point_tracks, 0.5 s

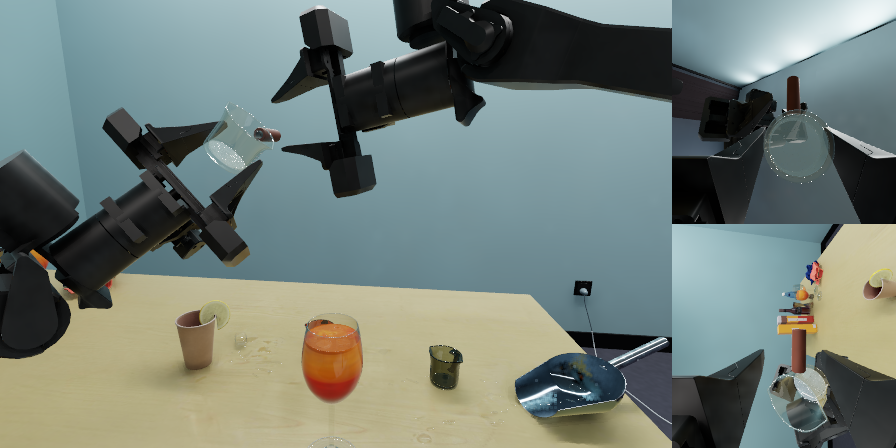R -58 -117 421, -86 10 50, 19 97 14, 52. L -108 -81 393, 71 -64 29, -68 -73 5, 51. Camera 413, 0 -98 -20
0: (381.3, 94.9, 0.362)
1: (279.4, 91.9, 0.416)
2: (292.3, 154.1, 0.426)
10: (140.0, 219.9, 0.358)
11: (214.6, 126.1, 0.395)
12: (258.1, 173.4, 0.392)

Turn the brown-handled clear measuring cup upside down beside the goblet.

0: (442.2, 36.2, 0.336)
1: (330.7, 49.7, 0.402)
2: (351.8, 111.9, 0.421)
10: (140.0, 219.6, 0.358)
11: (216.5, 128.0, 0.395)
12: (256.0, 170.8, 0.392)
